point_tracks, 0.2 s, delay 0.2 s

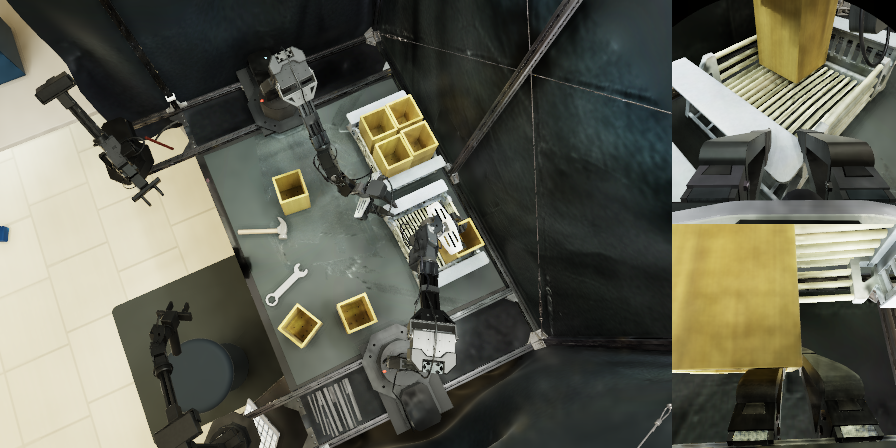R 373 -4 1315, 63 -13 76, -42 -88 21, 7. L 176 -44 1381, 83 45 34, -39 89 -23, 20. Camera 1426, 0 -24 -97
0: (444.0, 228.1, 1.224)
1: (464.5, 226.7, 1.313)
2: (460.1, 218.6, 1.318)
10: (361.5, 191.6, 1.340)
11: (390.5, 215.6, 1.376)
12: (395.1, 204.2, 1.385)

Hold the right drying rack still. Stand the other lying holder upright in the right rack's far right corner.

0: (443.6, 228.5, 1.234)
1: (463.4, 226.4, 1.324)
2: (460.1, 220.5, 1.328)
10: (361.1, 191.9, 1.351)
11: (389.4, 215.5, 1.391)
12: (393.9, 204.2, 1.400)
